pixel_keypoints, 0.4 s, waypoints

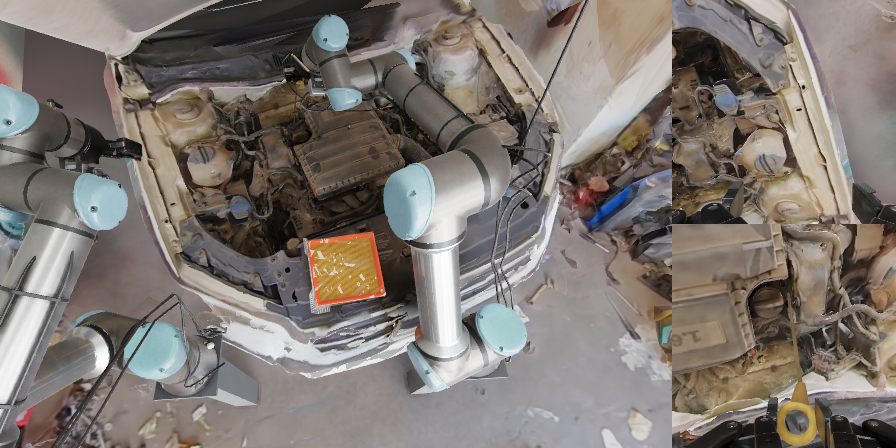R -109 -430 1090, -33 -3 94, -94 14 -32, 34. L -490 -149 819, -5 4 100, -99 9 -5, 87. Camera 1046, 0 -51 -86

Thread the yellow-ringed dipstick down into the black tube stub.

R460271501456293496449295507 L250382500258405500310399500
